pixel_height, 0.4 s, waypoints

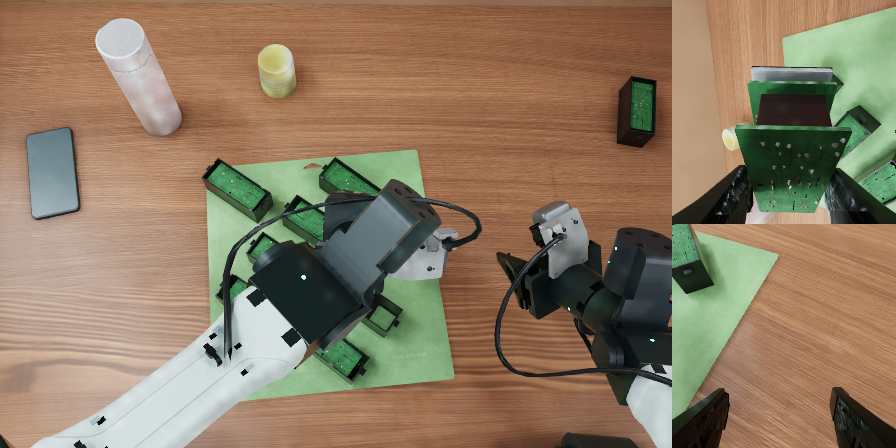R 252 758 244, -38 63 67, 88 2 47, 57. L 35 646 246, 15 75 64, -4 66 -75, 34. Camera 863, 0 94 35, 100 -1 0

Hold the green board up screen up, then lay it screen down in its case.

R577191131506527500506 L364231187496518536489
